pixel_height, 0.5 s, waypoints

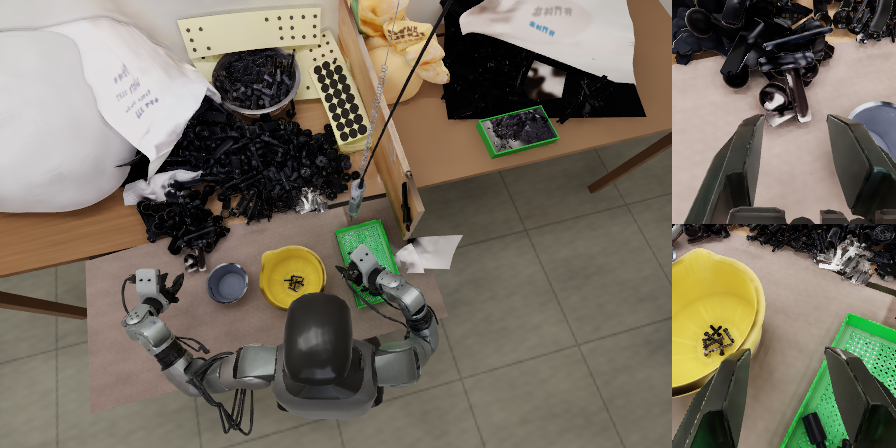R 39 966 238, -67 55 50, 67 15 72, 45. L -415 973 198, 11 61 79, 99 -12 -4, 39. Camera 1108, 1 94 34, 100 -1 0

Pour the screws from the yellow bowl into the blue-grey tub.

R320251127483479495498 L145290144506486513501
